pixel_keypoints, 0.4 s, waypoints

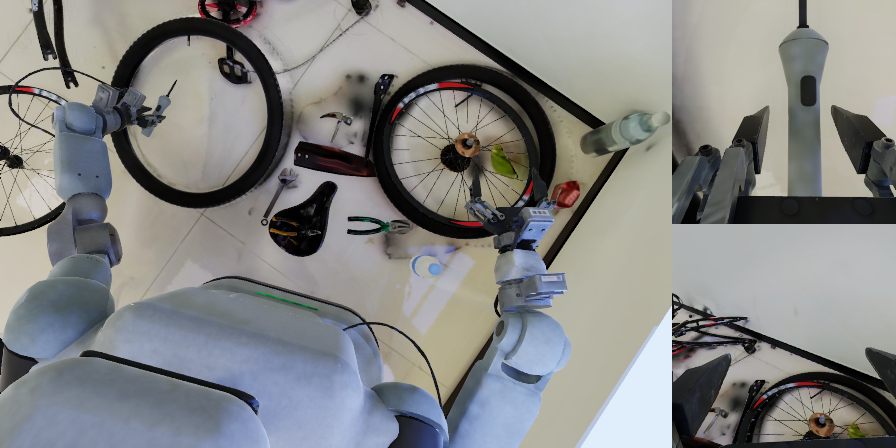R 297 -99 689, 1 -94 33, 100 1 1, 101. L -553 -341 1201, 22 -34 92, 86 50 -2, 49. Camera 1204, 1 -5 -100

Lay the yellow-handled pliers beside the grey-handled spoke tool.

L289335464328342467306321468
